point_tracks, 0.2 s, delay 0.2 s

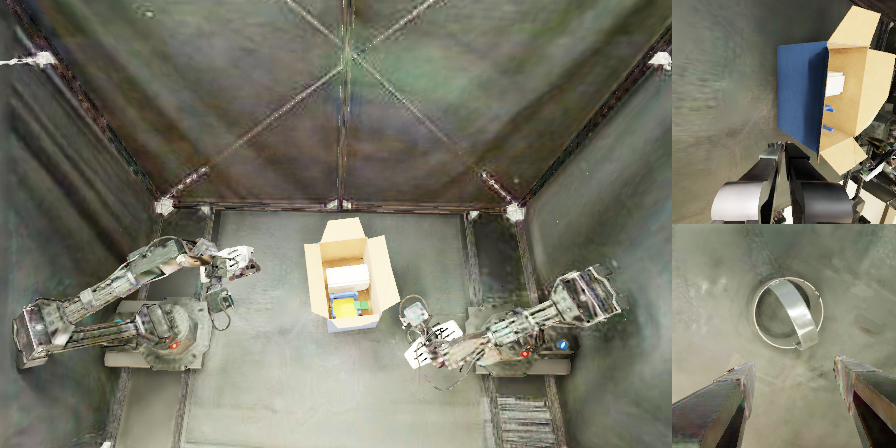R 237 309 1109, -4 9 99, 83 -55 8, 40. L -199 114 1019, 55 29 78, 82 -35 -45, 0. Camera 1239, 1 -44 -90
0: (436.4, 347.8, 0.989)
1: (414.9, 345.0, 1.106)
2: (433.0, 332.4, 1.111)
10: (218.4, 259.1, 0.925)
11: (258.8, 268.7, 1.015)
12: (252.9, 271.1, 1.024)

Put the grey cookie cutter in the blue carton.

0: (445.7, 333.0, 0.998)
1: (419.3, 341.1, 1.102)
2: (433.2, 325.0, 1.121)
10: (218.4, 259.0, 0.925)
11: (258.8, 268.7, 1.015)
12: (252.9, 271.1, 1.024)
